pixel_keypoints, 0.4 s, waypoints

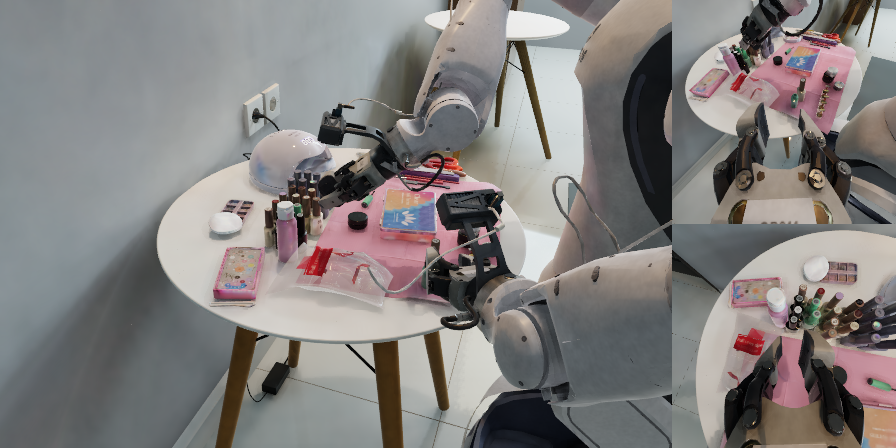R -18 -40 944, -79 49 36, 7 -51 86, 22. L 148 53 754, -24 -25 94, 97 -12 22, 42. Camera 554, 1 -86 -51

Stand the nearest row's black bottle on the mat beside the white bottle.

R535410496475474502481454506 L653608500631554501586563499
